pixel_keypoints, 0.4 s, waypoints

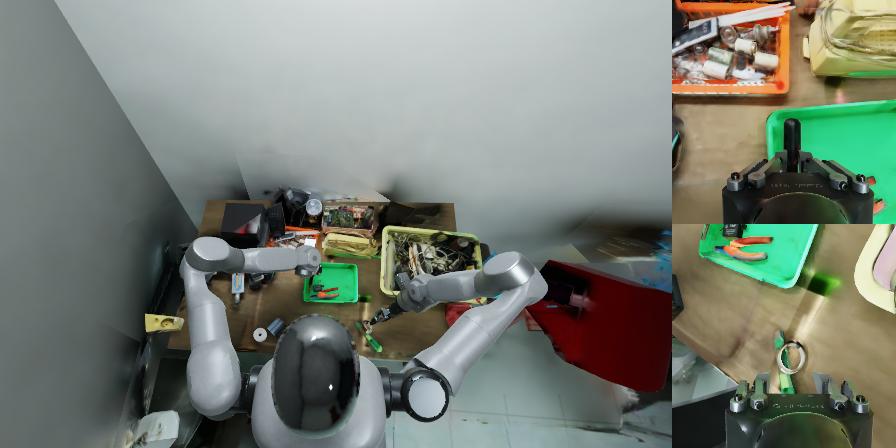R 155 370 1399, -44 55 71, 82 -6 56, 52. L -98 202 1532, 2 27 96, 99 12 -5, 13. Camera 1475, 2 -50 -86

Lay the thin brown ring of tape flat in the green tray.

R555625510530647509548645508 L473568507478574507474574506
